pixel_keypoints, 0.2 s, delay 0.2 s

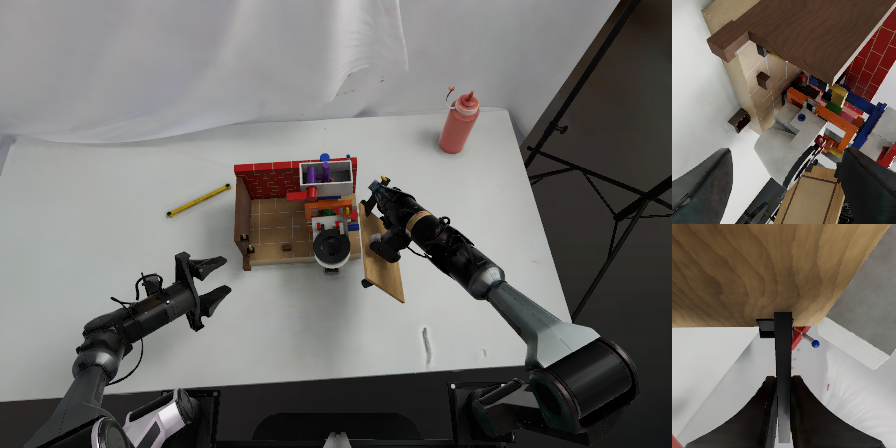R 89 -60 826, -42 -47 78, -63 -47 -62, 7. L -228 103 810, 63 -36 69, -1 -89 -45, 61. Camera 940, -1 -42 -91

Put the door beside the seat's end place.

R559524441515471413511464411 L330623500383550498388605502
